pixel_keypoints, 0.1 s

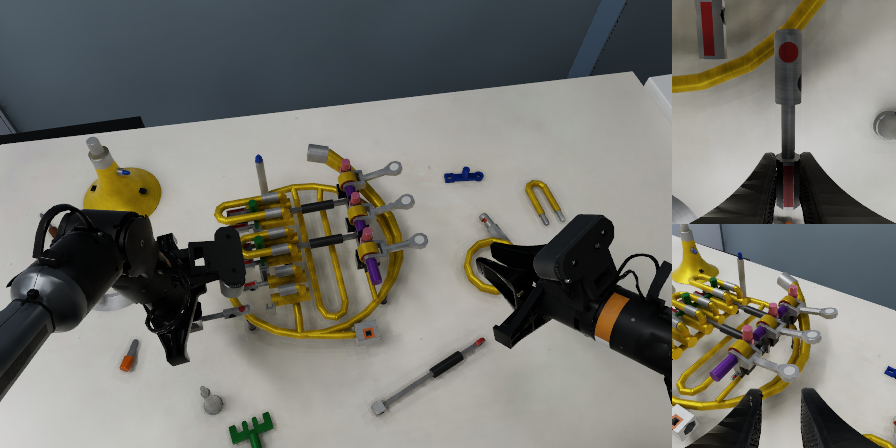R 179 41 618, -61 -33 72, 73 -57 37, 21. L -183 121 702, 10 54 84, 24 81 -54, 13. Camera 736, 0 -55 -83

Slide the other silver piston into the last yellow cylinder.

R760624500646573499670537501 L333566531368638532366618522
